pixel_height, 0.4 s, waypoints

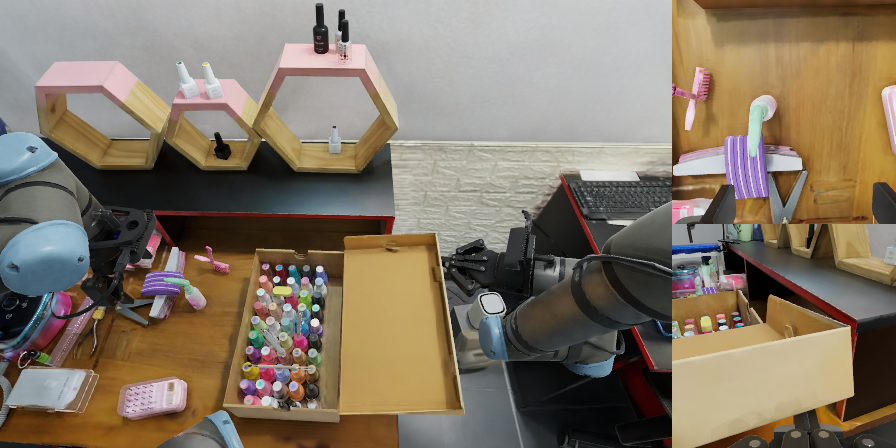R 203 653 380, -86 34 38, 41 0 91, 0. L -376 596 313, 4 100 0, -5 0 -100, 88. Camera 797, -1 81 59, 100 1 0

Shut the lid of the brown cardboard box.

R414235238499501498499 L139279201500500500499
